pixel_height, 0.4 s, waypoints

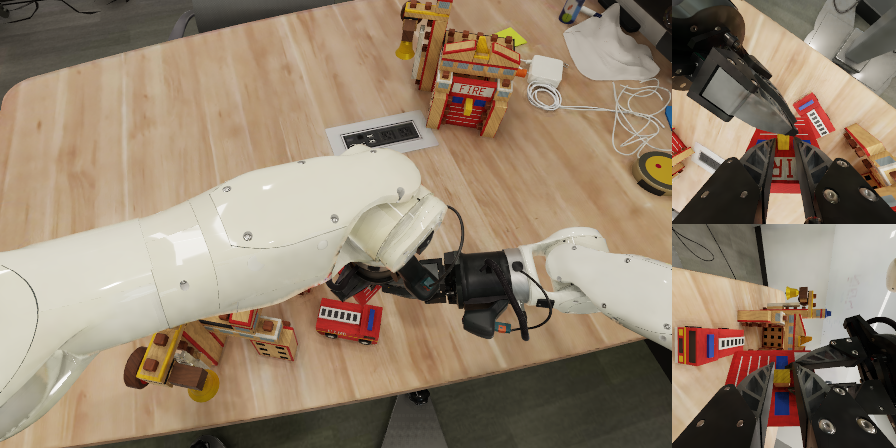R 82 570 243, -96 26 2, -26 -96 1, 18. L 60 555 257, 8 98 19, -70 19 -69, 21. Camera 744, 0 86 51, 100 0 0

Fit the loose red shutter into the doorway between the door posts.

R392282173500500500482 L377271170500500500499
